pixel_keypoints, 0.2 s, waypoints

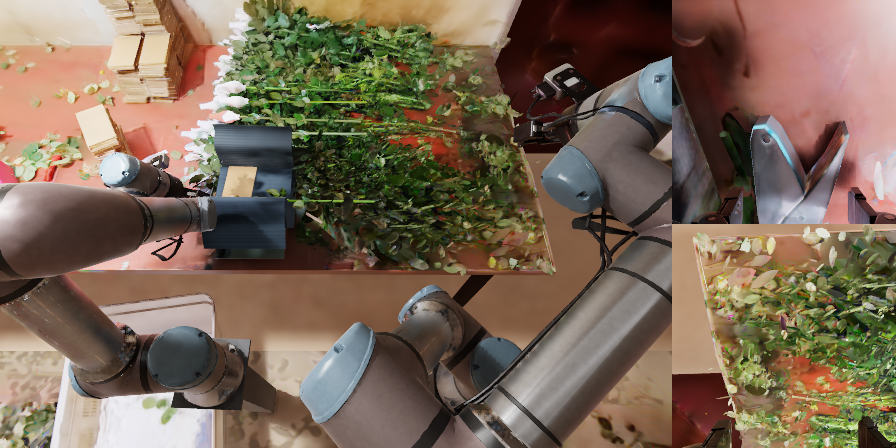R 389 -155 743, 3 -3 100, -100 -3 3, 88. L -406 -71 1145, 19 14 97, -97 -13 21, 75. Camera 1795, 0 -47 -88

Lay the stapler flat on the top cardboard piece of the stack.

L340450520351461517377467519
